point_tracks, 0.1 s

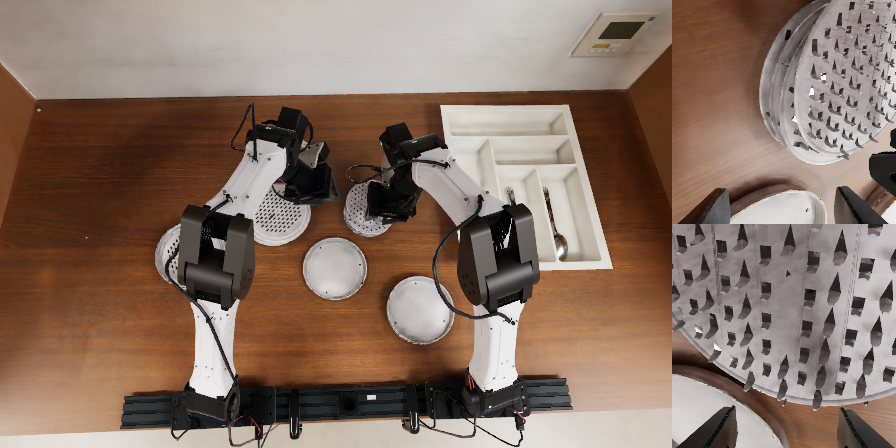R 90 -13 937, -32 47 82, 95 16 27, 41. L -18 -57 928, 53 37 76, 85 -14 -52, 42. Camera 931, 2 -36 -93
0: (400.0, 189.5, 0.838)
1: (363.7, 216.0, 0.929)
2: (388.7, 220.5, 0.946)
10: (295.6, 173.4, 0.836)
11: (340.0, 196.0, 0.911)
12: (316.6, 200.8, 0.944)

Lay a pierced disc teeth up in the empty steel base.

0: (425.4, 176.9, 0.824)
1: (379.1, 200.9, 0.905)
2: (402.0, 205.6, 0.932)
10: (310.9, 174.4, 0.820)
11: (353.5, 192.8, 0.903)
12: (328.8, 200.0, 0.931)
